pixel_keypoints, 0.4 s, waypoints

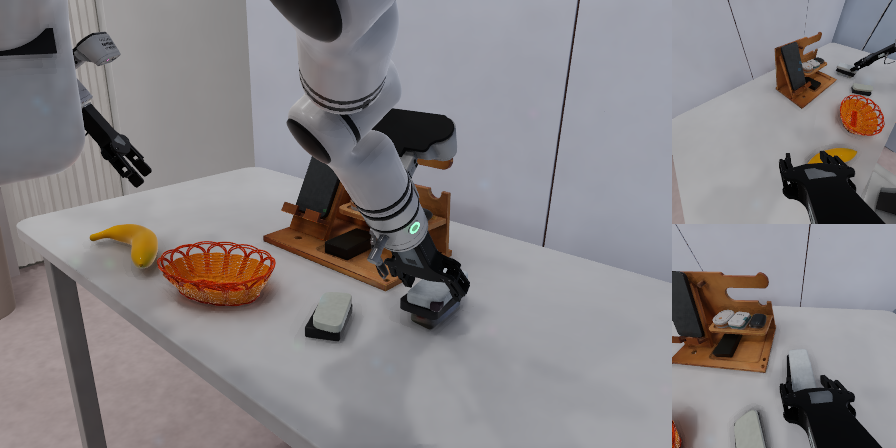R 121 76 689, 37 52 77, 83 20 -53, 61. L -338 -87 942, 57 74 36, 12 35 -93, 61. Camera 371, 0 -94 -35

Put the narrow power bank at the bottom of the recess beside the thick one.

R570525514568585510623608515 L254342501299436497310416502
